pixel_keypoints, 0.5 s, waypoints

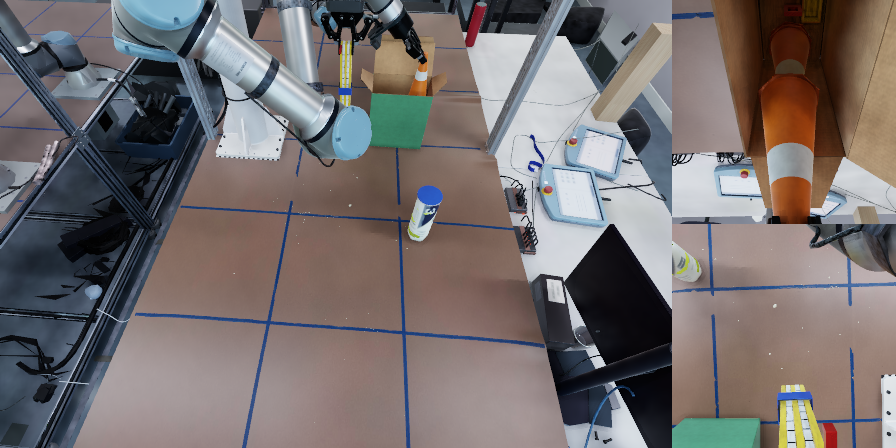R 28 -486 953, 0 57 82, -100 -7 5, 33. L 295 -566 1168, 66 50 56, 12 -81 57, 24. Camera 995, 0 -57 -82

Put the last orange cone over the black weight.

R511170500513241501507240499 L565257574582292567582297579
